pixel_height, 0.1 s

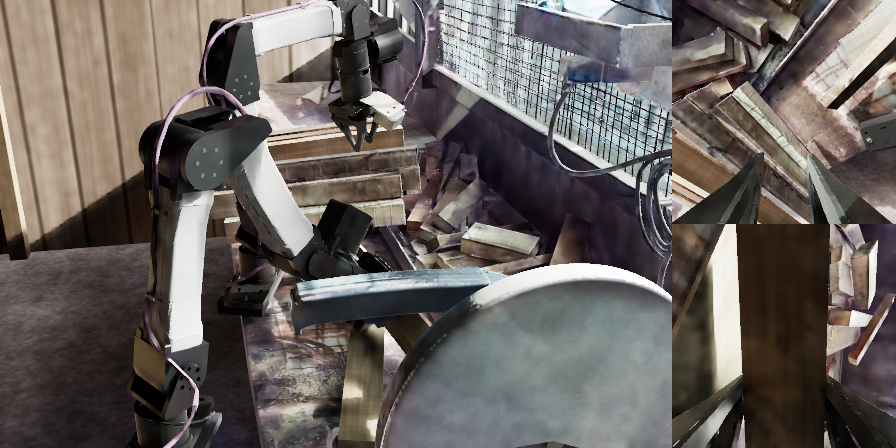R 80 591 1059, 57 62 54, 62 -75 21, 56. L 49 406 1357, 13 98 13, -61 18 -77, 33. Camera 665, 0 39 92, 100 0 0

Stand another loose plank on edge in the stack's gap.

R402262134513497463459 L374161246493519509499
